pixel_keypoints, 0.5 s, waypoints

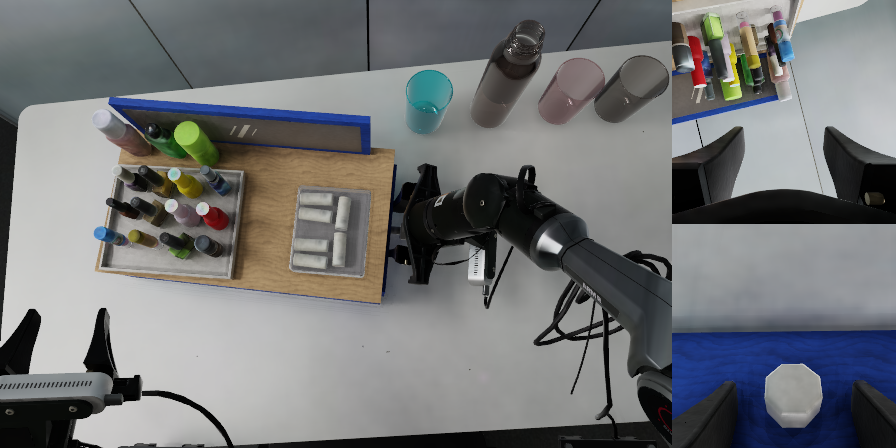R 91 11 722, -40 15 91, -12 97 -21, 61. L -280 103 507, -9 -80 60, -99 -2 -17, 61. Camera 780, -7 -22 -97

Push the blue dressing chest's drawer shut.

R607488496560465496555550496 L201831500188648499277646500
